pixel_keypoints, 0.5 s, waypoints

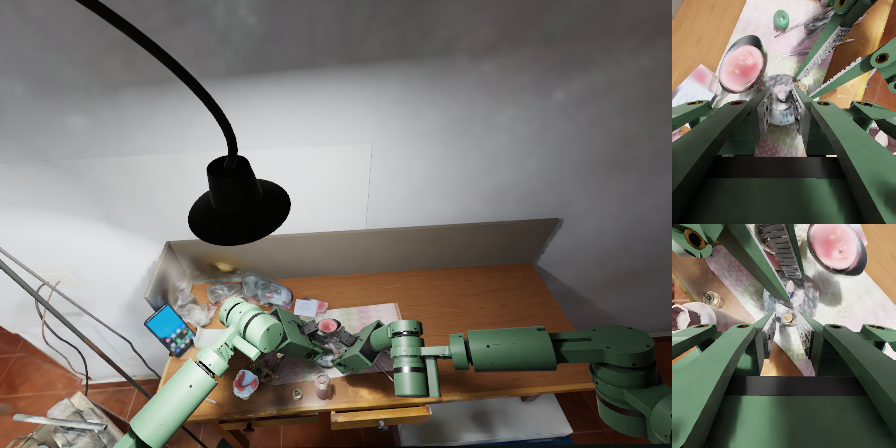R 11 351 846, -34 48 81, 57 -58 58, 26. L -32 326 857, 46 47 76, 43 63 -65, 22. Base. Camera 903, -1 -71 -70

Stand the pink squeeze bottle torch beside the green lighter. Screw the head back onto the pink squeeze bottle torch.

R529695471501714472513689478 L459668477486697475479671482 B500500500
